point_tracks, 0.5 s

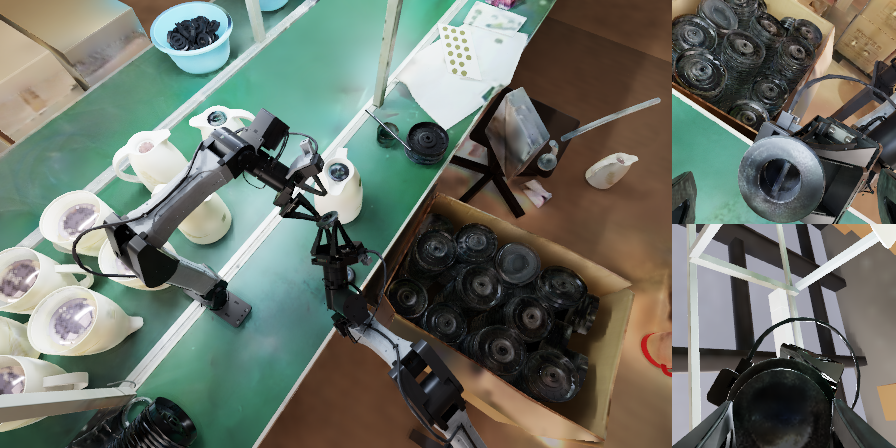R -12 6 789, -9 -99 -7, -66 1 75, 47. L -39 -47 749, 80 51 33, -12 66 -74, 89. Camera 959, 0 -43 -90
0: (335.8, 276.8, 0.798)
1: (340.5, 226.6, 0.764)
2: (322.0, 226.7, 0.814)
10: (272.4, 172.9, 0.710)
11: (314.6, 218.8, 0.708)
12: (322.1, 188.8, 0.789)

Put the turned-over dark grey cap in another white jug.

0: (335.0, 274.8, 0.790)
1: (334.2, 224.2, 0.771)
2: (327.8, 224.1, 0.787)
10: (283.9, 183.6, 0.736)
11: (319.7, 231.4, 0.721)
12: (332.1, 203.5, 0.806)
